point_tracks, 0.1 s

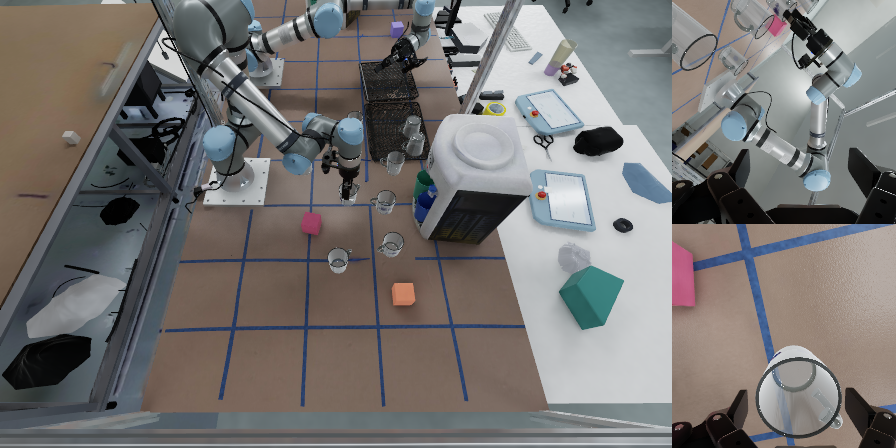R 48 -132 1131, 2 48 88, 20 -86 47, 87. L 191 -647 1193, -64 68 -36, 53 4 -85, 87. Camera 1004, -2 -48 -88
0: (349.0, 170.5, 1.026)
1: (345.8, 201.5, 1.106)
2: (350.7, 179.4, 1.156)
10: (398.6, 53.4, 1.236)
11: (391.3, 61.4, 1.148)
12: (374.1, 72.3, 1.239)

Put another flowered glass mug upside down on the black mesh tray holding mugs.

0: (349.0, 173.5, 1.042)
1: (345.7, 203.8, 1.122)
2: (350.6, 181.9, 1.173)
10: (398.3, 52.6, 1.231)
11: (390.5, 59.8, 1.141)
12: (374.1, 72.4, 1.235)
